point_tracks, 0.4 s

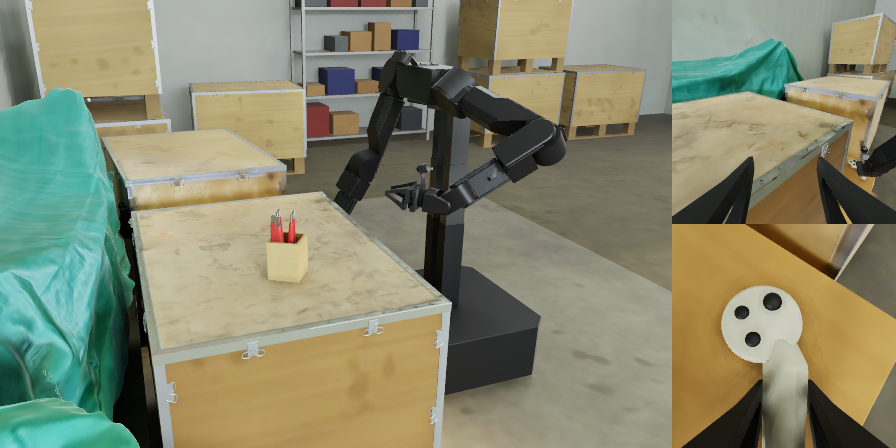R -122 145 2500, -55 61 58, 50 -32 81, 32. L 168 -98 1782, -90 -22 36, 42 -31 85, 49. Base. Camera 628, 0 -94 -34
0: (322.3, 241.6, 2.430)
1: (303.8, 260.6, 2.478)
2: (310.5, 256.0, 2.521)
10: (430.0, 199.7, 1.739)
11: (395.5, 188.4, 1.812)
12: (387.8, 194.5, 1.753)
base: (0.000, 0.000, 0.000)

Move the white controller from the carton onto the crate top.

0: (323.3, 236.8, 2.422)
1: (306.4, 255.0, 2.481)
2: (311.0, 252.0, 2.508)
10: (430.0, 199.7, 1.739)
11: (395.6, 188.4, 1.812)
12: (387.7, 194.7, 1.752)
